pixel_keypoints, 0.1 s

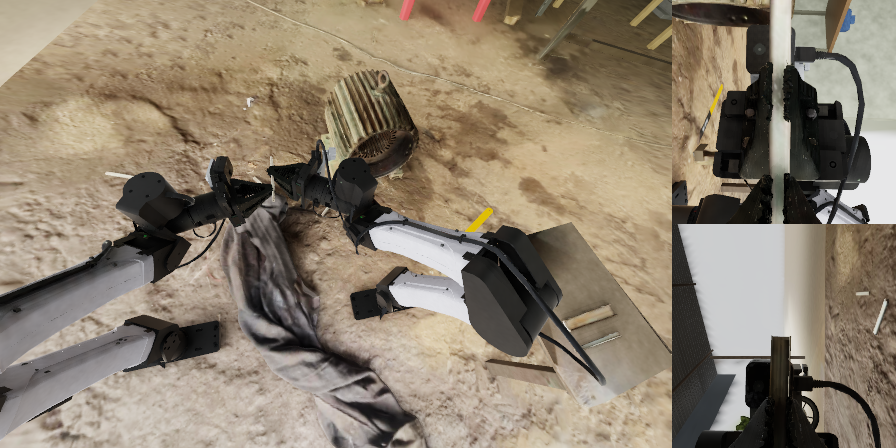R -135 -113 496, -92 -37 9, -9 45 89, 8. L -142 -70 473, 90 -34 27, 10 -45 -89, 8. Camera 651, 10 -43 -90

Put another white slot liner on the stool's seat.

R488451500437417509438427495 L371478497431443484434460508
